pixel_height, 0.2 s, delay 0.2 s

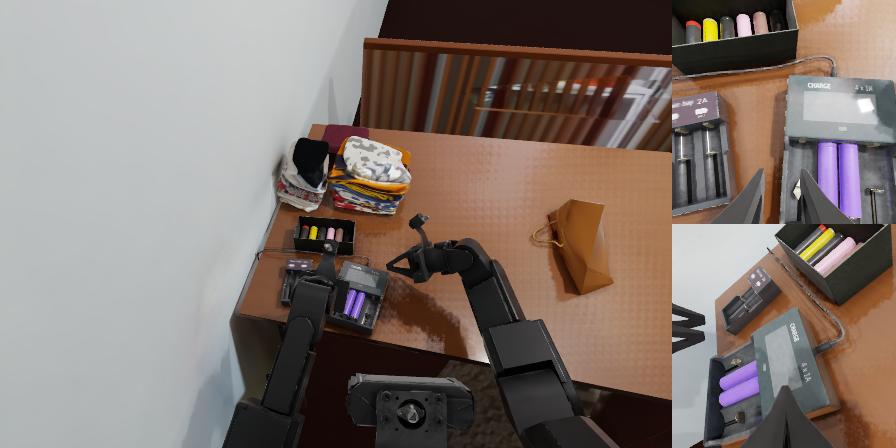R 119 790 522, -85 50 17, 45 53 72, 0. L -21 781 470, 16 75 64, 96 2 -26, 23. Camera 871, -1 77 63, 100 1 0

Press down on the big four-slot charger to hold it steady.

R382275039496498500500 L343286077489505502501
